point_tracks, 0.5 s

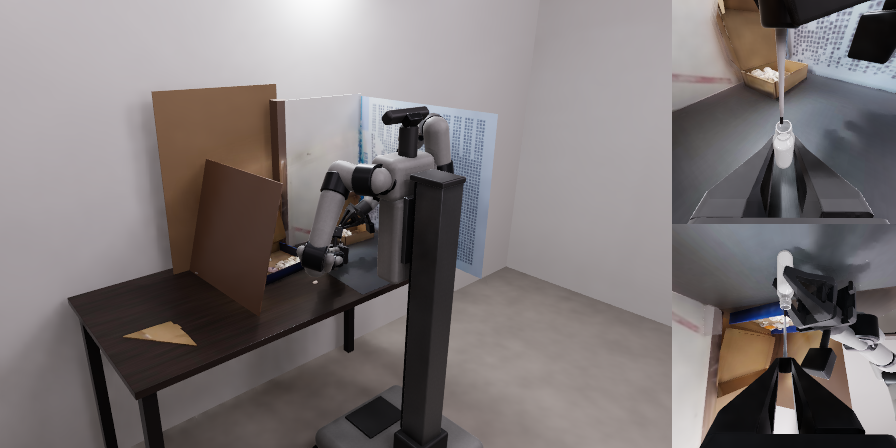R 25 8 2016, -76 64 -10, 37 31 -87, 15. L 20 112 2051, 26 -7 96, 96 9 -25, 21. Camera 845, 0 -94 -34
0: (365.0, 207.0, 2.028)
1: (340.5, 224.7, 2.032)
2: (343.9, 227.5, 2.001)
10: (333.2, 255.7, 1.935)
11: (345.9, 252.3, 2.045)
12: (336.1, 251.3, 2.056)

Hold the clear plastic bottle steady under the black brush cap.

0: (365.6, 209.4, 2.031)
1: (341.4, 227.3, 2.033)
2: (344.1, 229.6, 2.007)
10: (333.2, 255.7, 1.935)
11: (345.2, 252.2, 2.046)
12: (336.8, 251.3, 2.055)
